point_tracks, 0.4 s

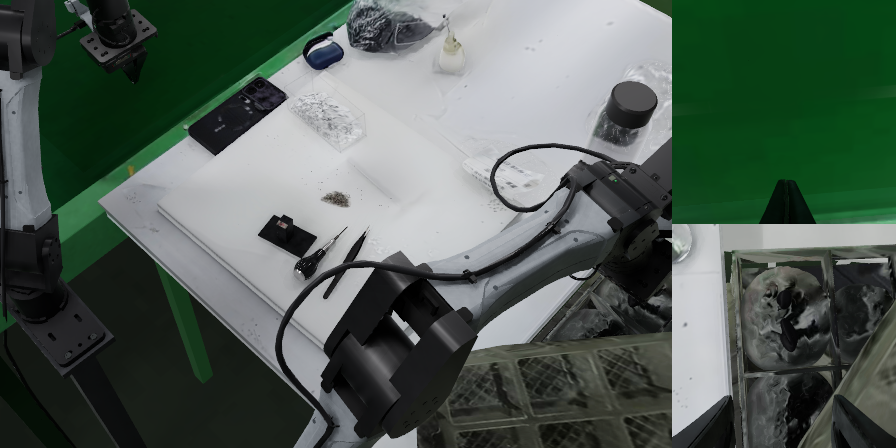R 342 49 933, 40 27 88, 67 56 -48, 50. L -330 -240 1295, 1 53 85, 74 -57 35, 1. Camera 960, 0 -57 -82
0: (621.1, 241.0, 0.828)
1: (605.4, 249.2, 0.950)
2: (656.4, 284.6, 0.916)
10: (113.1, 19.3, 1.194)
11: (136.7, 71.8, 1.299)
12: (126.0, 78.4, 1.291)

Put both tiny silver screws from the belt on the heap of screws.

0: (621.2, 240.9, 0.828)
1: (605.3, 249.1, 0.950)
2: (656.5, 284.6, 0.916)
10: (167.3, 21.9, 1.120)
11: (187.0, 80.3, 1.222)
12: (175.5, 86.0, 1.215)
